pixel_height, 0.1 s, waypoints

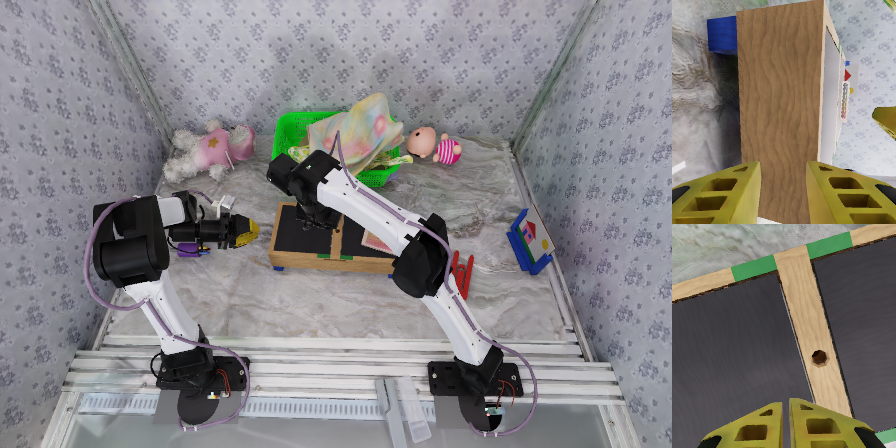R -33 722 497, 11 94 31, 94 0 -33, 1. L -216 785 505, 92 34 18, 35 -94 -2, 23. Camera 869, -1 83 56, 100 1 0

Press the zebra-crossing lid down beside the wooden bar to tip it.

R326226122501500501499 L255232083500501500499
